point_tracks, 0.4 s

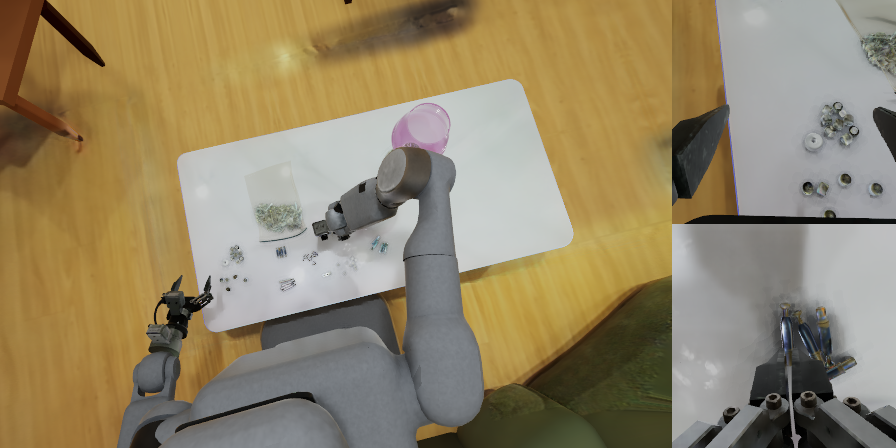R 16 28 1232, 0 15 99, -30 -94 14, 7. L -440 165 1038, 2 -70 71, 100 0 -2, 88. Camera 1232, 0 -15 -99
0: (340.9, 226.8, 1.113)
1: (341.5, 234.8, 1.230)
2: (339.3, 228.0, 1.234)
10: (182.5, 310.7, 0.953)
11: (212.9, 276.7, 1.037)
12: (178.8, 276.6, 1.039)

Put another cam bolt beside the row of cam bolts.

0: (341.2, 226.2, 1.102)
1: (341.4, 233.5, 1.219)
2: (339.7, 228.2, 1.222)
